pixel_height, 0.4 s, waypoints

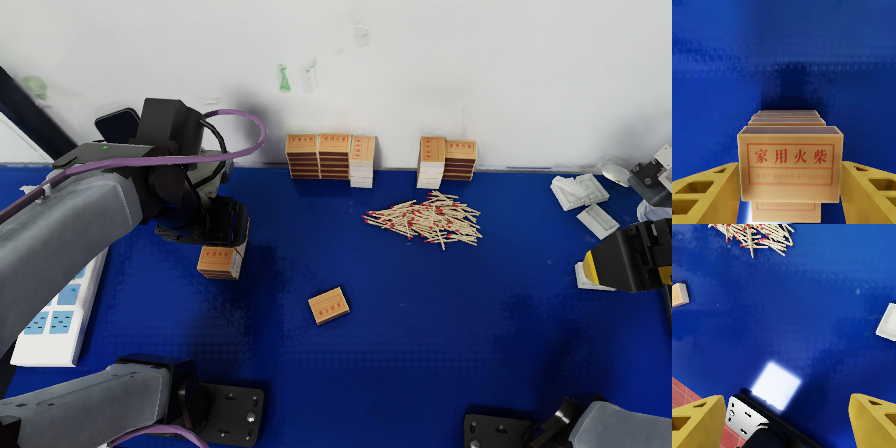R 277 462 173, -47 86 17, 88 45 18, 64. L -213 544 279, 0 97 26, 99 2 -10, 49. Camera 619, -6 89 46, 100 7 0

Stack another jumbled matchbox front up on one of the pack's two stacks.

R615268157500500500501 L217232065499500500493
